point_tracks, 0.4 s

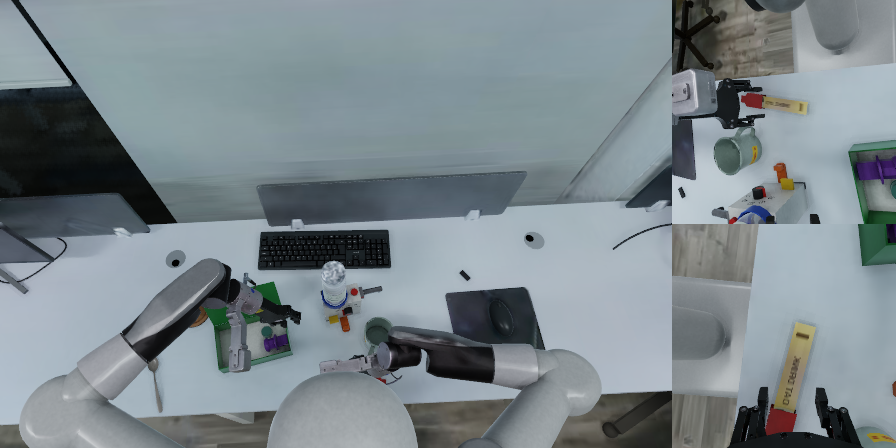R 46 414 1108, -38 48 79, -15 -87 46, 46. L -119 247 1035, 52 47 71, -85 30 43, 34. Camera 1252, -2 -50 -87
0: (372.8, 367.3, 1.014)
1: (354.9, 389.3, 1.093)
2: (350.7, 364.0, 1.124)
10: (257.9, 305.5, 0.950)
11: (280.7, 323.3, 1.047)
12: (297.6, 319.0, 1.024)

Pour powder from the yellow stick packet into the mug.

0: (365.1, 369.6, 1.021)
1: (349.7, 390.2, 1.104)
2: (348.8, 364.6, 1.137)
10: (258.4, 305.4, 0.950)
11: (280.9, 323.3, 1.046)
12: (298.2, 319.1, 1.023)
